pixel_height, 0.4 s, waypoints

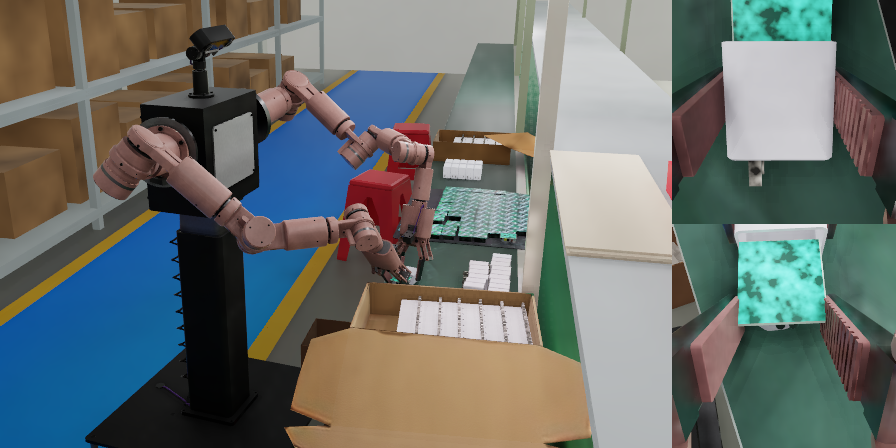R 163 816 1785, 36 77 53, 83 0 -56, 41. L 200 819 1842, -13 96 -23, -85 1 53, 48. Camera 839, 0 34 94, 100 0 0

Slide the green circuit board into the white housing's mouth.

R398282023500500499490 L408275020500500500489
